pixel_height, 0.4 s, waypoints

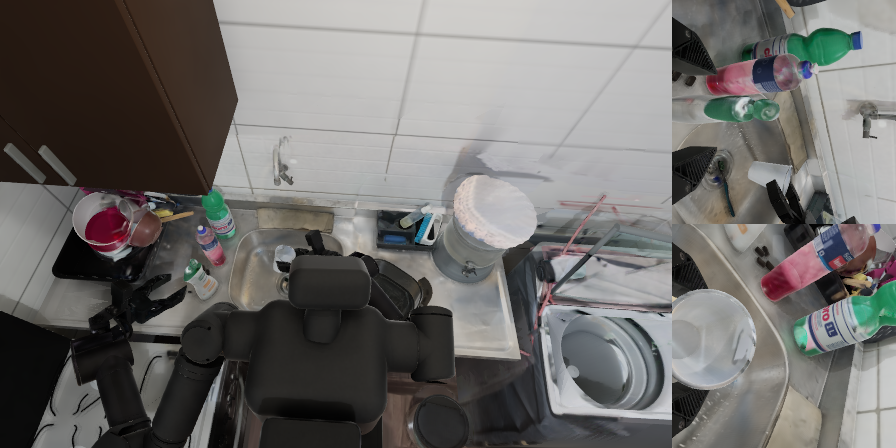R -170 1241 604, -78 51 36, 57 34 75, 70. L -481 1108 449, 50 47 73, 83 0 -56, 66. Camera 1452, 2 85 52, 100 -2 0

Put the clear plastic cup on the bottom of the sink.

R268280142507475479459 L178283344500500500501
